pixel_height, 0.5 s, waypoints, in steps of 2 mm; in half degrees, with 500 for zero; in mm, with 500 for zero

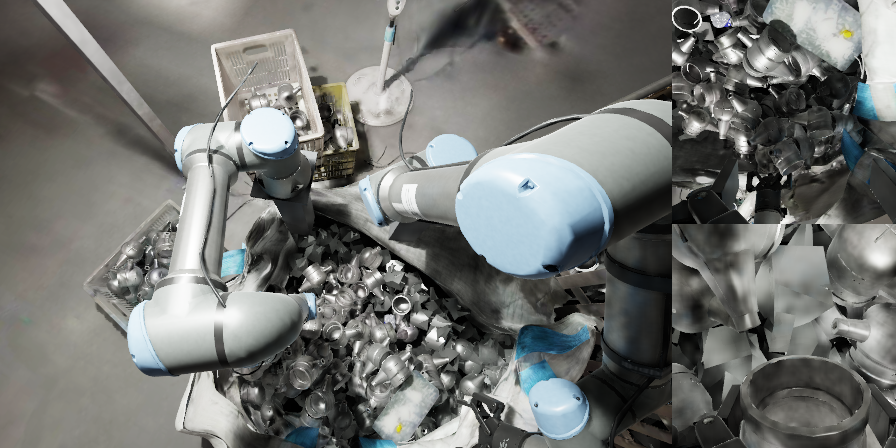R -181 1189 -90, 16 99 -4, -4 4 100, 80. L 272 814 -220, -43 90 6, -15 0 -99, 88. Camera 1542, 0 96 28, 100 0 0

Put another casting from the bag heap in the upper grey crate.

R277347230500500500459 L459424364500500500499
